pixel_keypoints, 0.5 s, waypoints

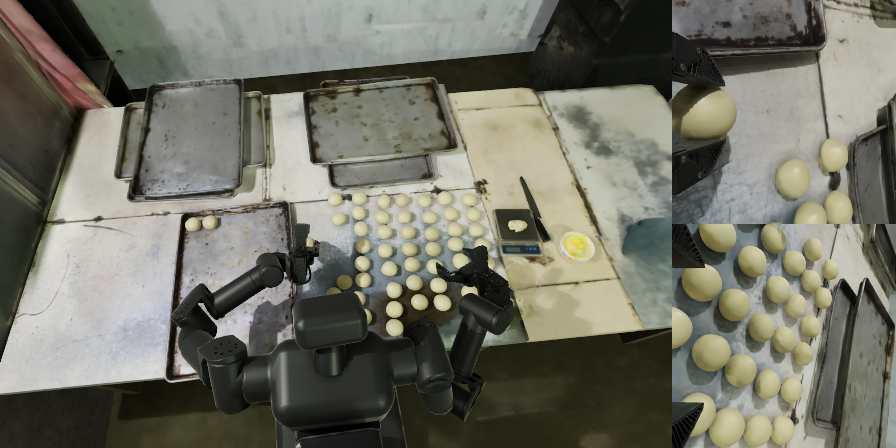R 394 109 1312, -38 -36 85, 88 -42 21, 108. L -104 73 1412, 6 -26 96, 100 5 -5, 51. Camera 1347, -1 -48 -88

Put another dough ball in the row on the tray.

L431515532434501533419510521
